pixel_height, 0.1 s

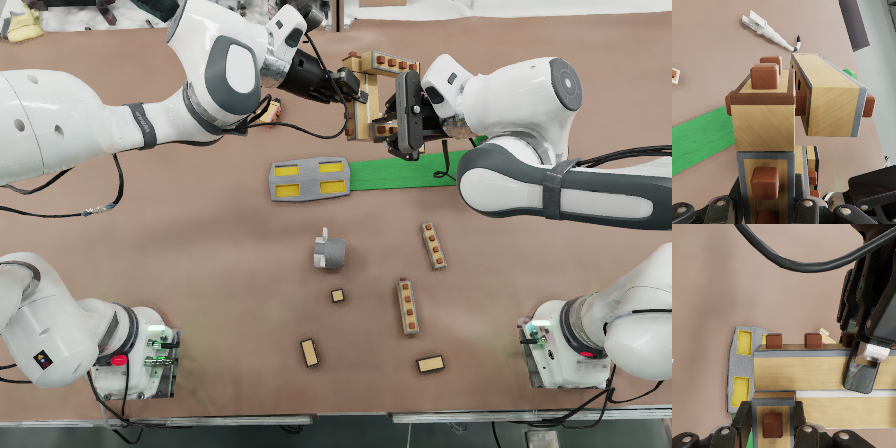R 82 673 446, -59 75 30, -7 -42 90, 31. L 34 656 506, 77 63 7, 62 -73 -29, 31. Camera 1032, -1 94 35, 100 1 0

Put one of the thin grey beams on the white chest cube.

R383131360500500500469 L357100377500500500469
